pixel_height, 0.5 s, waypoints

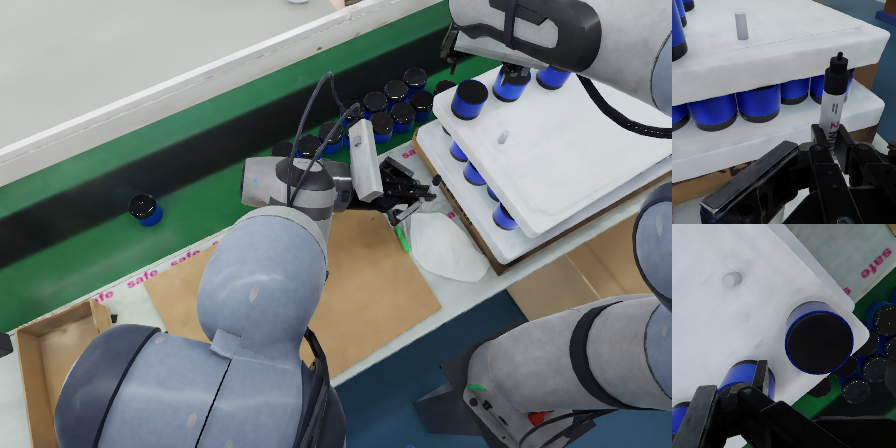R 255 686 584, 0 100 0, -96 0 28, 88. L 171 792 403, 93 35 11, 12 -1 -99, 13. Camera 970, 0 92 40, 100 0 0

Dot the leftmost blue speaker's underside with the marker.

R470100232500500500500 L427193178500500500487
